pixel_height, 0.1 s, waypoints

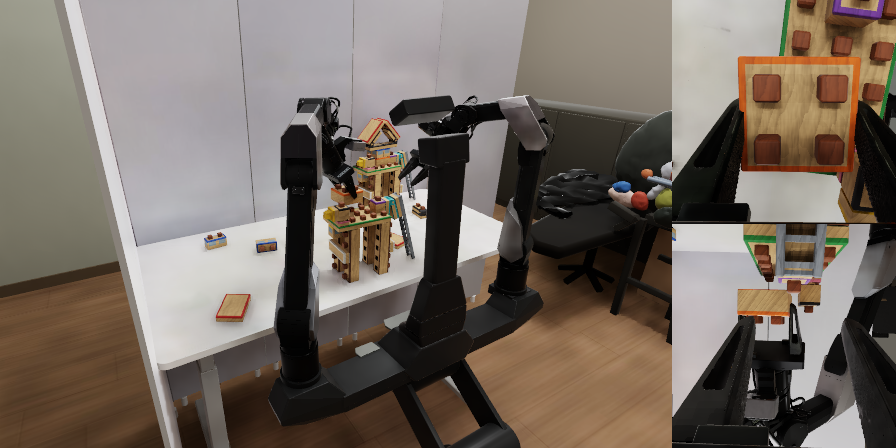R 201 357 1102, -72 59 -37, 46 1 -89, 50. L 27 375 1049, 41 87 27, 55 0 -84, 63. Camera 613, 0 41 91, 100 0 0

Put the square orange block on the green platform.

R408179255500500499502 L351191238501506499460
